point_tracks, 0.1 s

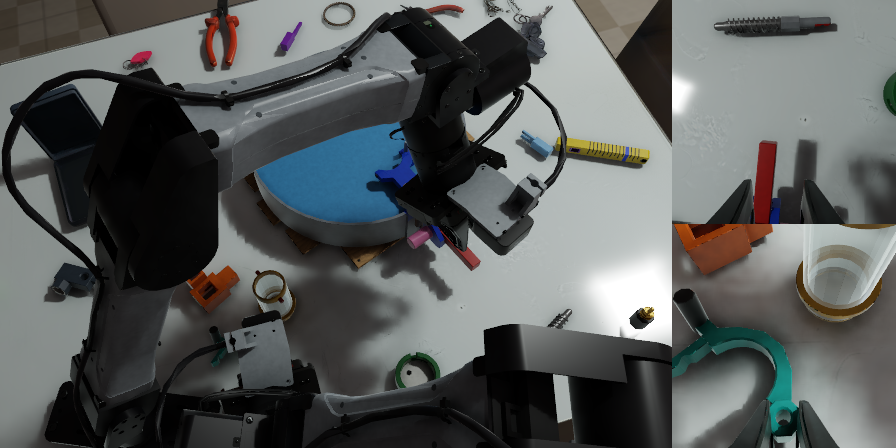R -83 173 721, -20 -24 95, 96 -26 14, 14. L 146 10 671, 36 67 64, -75 62 -23, 24. Camera 737, -7 -47 -88
0: (278.2, 425.0, 0.608)
1: (252.9, 373.1, 0.719)
2: (280.8, 364.8, 0.724)
10: (440.8, 151.7, 0.594)
11: (453.8, 245.4, 0.666)
12: (481.6, 220.5, 0.676)

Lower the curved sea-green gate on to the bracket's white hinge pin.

0: (278.3, 424.5, 0.598)
1: (257.9, 370.5, 0.711)
2: (275.4, 365.3, 0.714)
10: (431.2, 142.4, 0.594)
11: (446.3, 236.5, 0.666)
12: (473.2, 210.6, 0.677)
